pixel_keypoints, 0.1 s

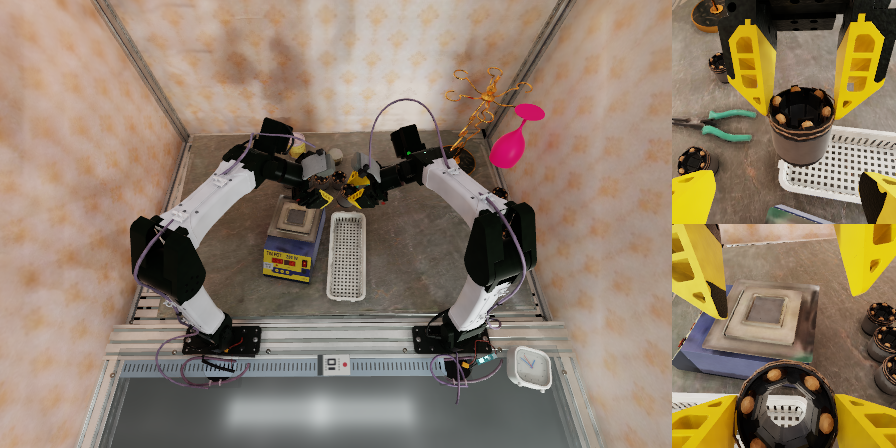R 43 -88 791, -87 25 43, 0 -86 52, 49. L -24 -101 770, 79 17 59, 10 91 -40, 77. Camera 852, 0 -49 -87

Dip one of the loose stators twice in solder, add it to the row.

R560428493516455505516444476 L450426500493472499488422506
